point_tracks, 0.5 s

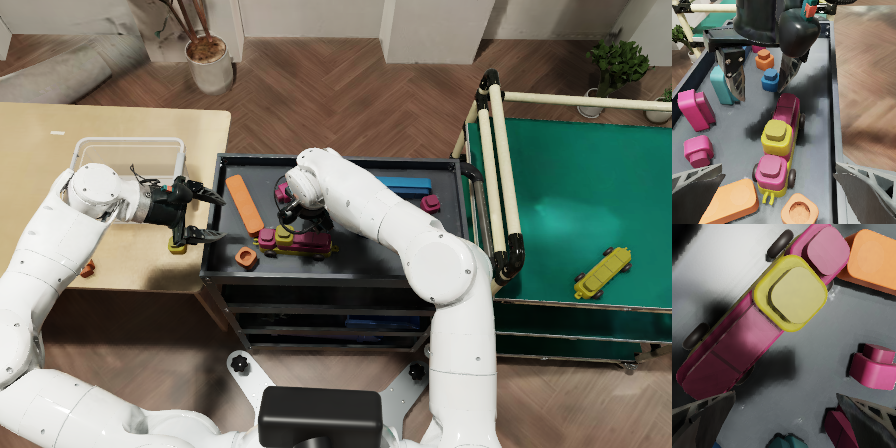R -66 -23 1128, -13 28 95, -62 -78 14, 61. L -247 -12 1009, 76 18 62, 12 90 -41, 67. Camera 1199, 3 -45 -89
0: (312.5, 197.3, 1.014)
1: (318.5, 227.3, 1.122)
2: (297.8, 200.9, 1.134)
10: (163.1, 206.7, 0.934)
11: (219.6, 237.1, 0.991)
12: (218.7, 200.1, 1.027)

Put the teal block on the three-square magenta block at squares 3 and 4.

0: (324.2, 197.0, 1.022)
1: (337.6, 213.7, 1.141)
2: (309.5, 194.4, 1.142)
10: (163.1, 206.7, 0.934)
11: (219.6, 237.2, 0.991)
12: (218.7, 200.0, 1.027)
